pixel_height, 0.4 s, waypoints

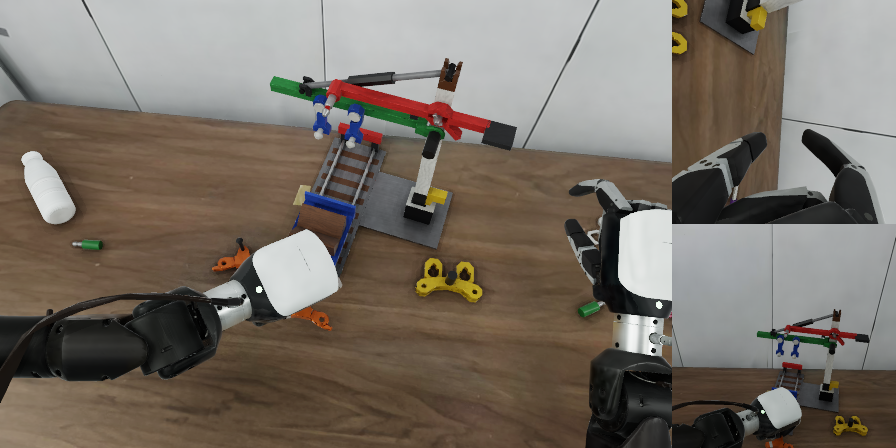R 294 573 323, -16 61 78, 2 -79 62, 29, tips -9 130 178, -6 180 173, -12 129 110, -34 125 105, -51 127 109. L -46 689 254, -2 99 12, 97 -1 24, 4, tips 49 144 166, 45 169 160, 41 132 105, 62 128 97, 78 128 96. Camera 759, -1 88 47, 100 1 0

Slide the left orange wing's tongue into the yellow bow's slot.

R574209186500500500503t500500500i500499500 L349287069496491494496t500500500
